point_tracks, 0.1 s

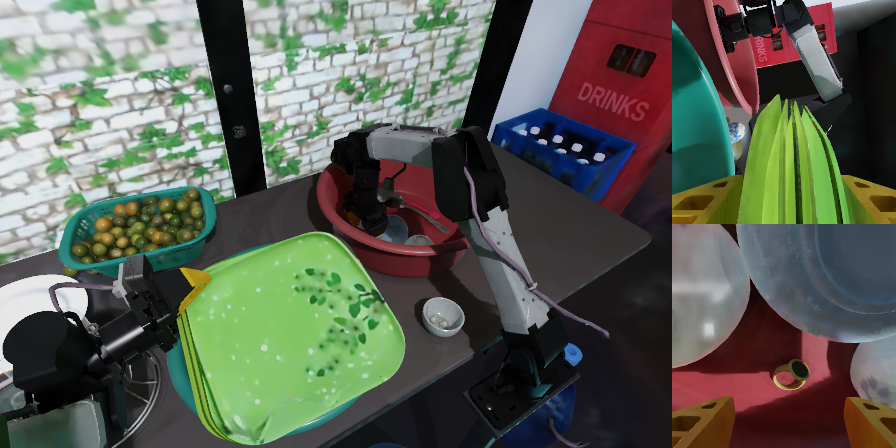R 69 11 889, 2 75 66, 57 53 -63, 55. L -187 93 514, 75 -48 45, 7 -63 -78, 47. Camera 651, 0 -74 -67
0: (365.5, 189.1, 0.810)
1: (354.7, 220.5, 0.913)
2: (373.4, 236.9, 0.866)
10: (120.2, 341.4, 0.460)
11: (200.4, 277.2, 0.488)
12: (210.5, 299.6, 0.540)

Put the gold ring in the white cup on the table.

0: (364.4, 189.0, 0.807)
1: (353.3, 220.5, 0.910)
2: (372.1, 237.1, 0.863)
10: (120.2, 341.4, 0.460)
11: (204.0, 285.2, 0.505)
12: (207.3, 292.6, 0.522)
